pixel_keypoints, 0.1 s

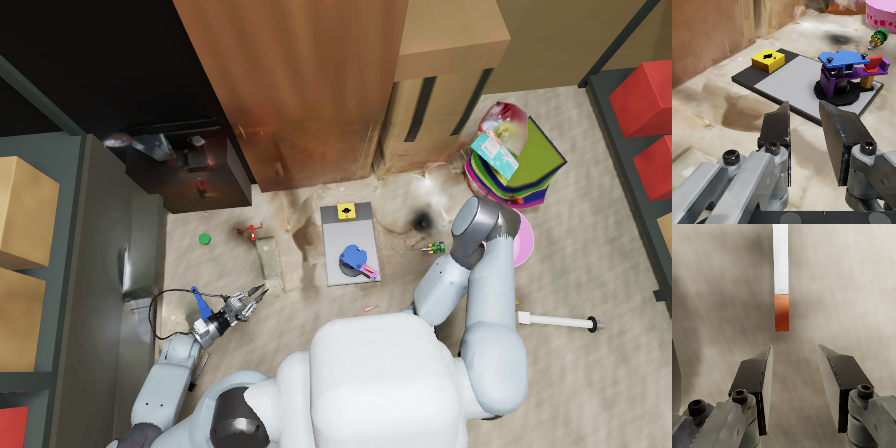R 200 373 1343, 2 33 94, -1 -94 33, 29. L -226 203 1275, 69 -53 49, 69 67 -26, 19. Camera 1493, -1 -34 -94

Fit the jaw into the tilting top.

R566666499560679500560661498 L395632498432604497422588499
